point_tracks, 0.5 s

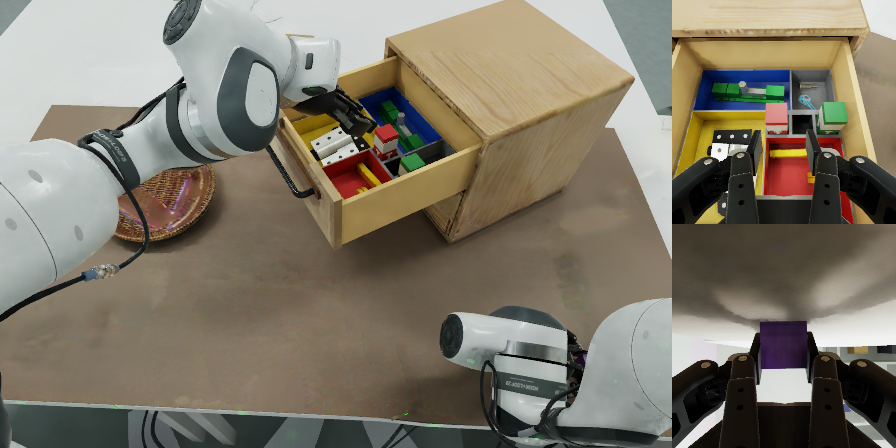R 475 263 843, 87 26 42, -3 -83 56, 33. L 44 -177 752, 61 14 78, 47 73 -50, 44. Camera 862, 0 -57 -82
0: (546.4, 355.5, 0.792)
1: (594.3, 378.7, 0.828)
2: (584.5, 350.3, 0.858)
10: (316.1, 91.7, 0.658)
11: (372.3, 130.0, 0.736)
12: (353.1, 106.5, 0.768)

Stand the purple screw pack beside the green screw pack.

0: (555.2, 347.4, 0.760)
1: (603.4, 368.4, 0.799)
2: (595.3, 345.8, 0.822)
10: (316.2, 91.7, 0.658)
11: (372.4, 130.1, 0.736)
12: (353.2, 106.5, 0.768)
